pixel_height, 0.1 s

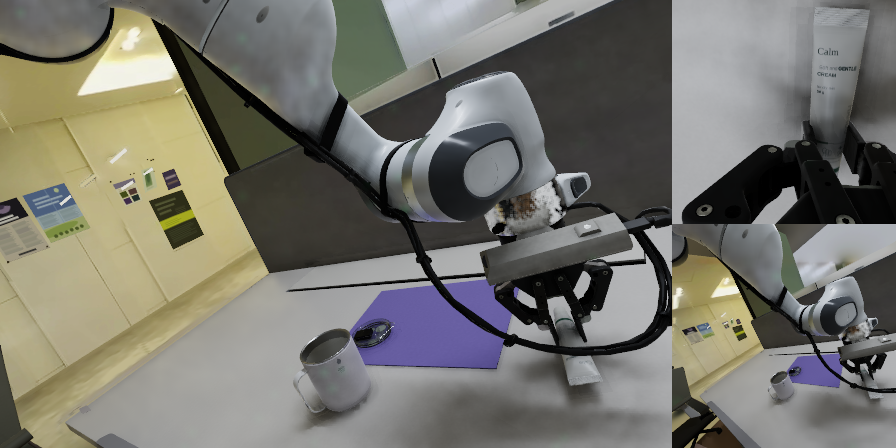R 176 350 460, 2 100 0, -94 2 33, 27. Camera 382, -9 20 98, 92 40 0

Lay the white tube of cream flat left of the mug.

R557311069499500502473
